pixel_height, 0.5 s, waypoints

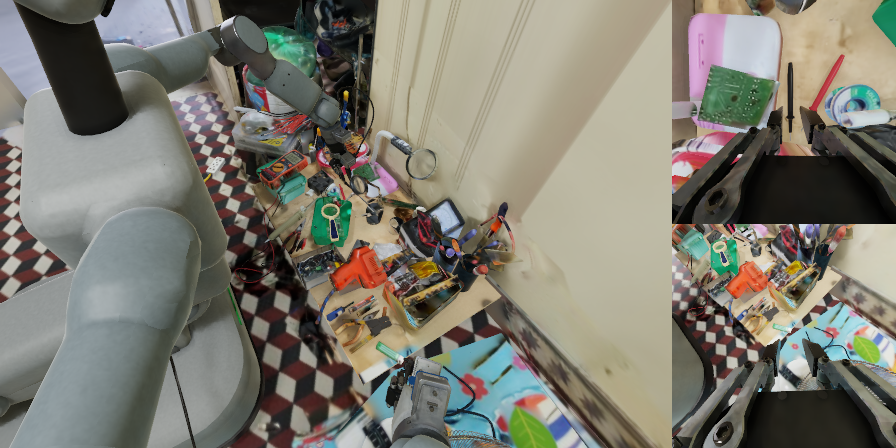R 149 699 173, 16 80 58, 96 0 -27, 32. L 49 923 943, 27 95 -13, -77 14 -63, 23. Camera 955, 0 79 62, 100 -1 0

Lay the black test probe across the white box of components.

R410376256500500500502 L348184015500500500499
